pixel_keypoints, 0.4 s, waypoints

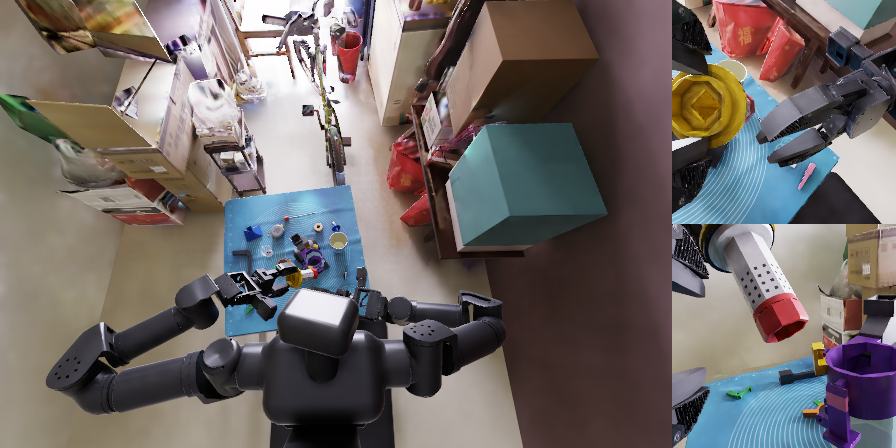R -98 260 1057, -92 -8 38, 30 48 82, 62. L -154 191 996, 61 1 79, -41 86 30, 54. Camera 1341, -1 -35 -94

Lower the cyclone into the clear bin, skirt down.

R503612500469597495479608504 L454532443465545456473536476
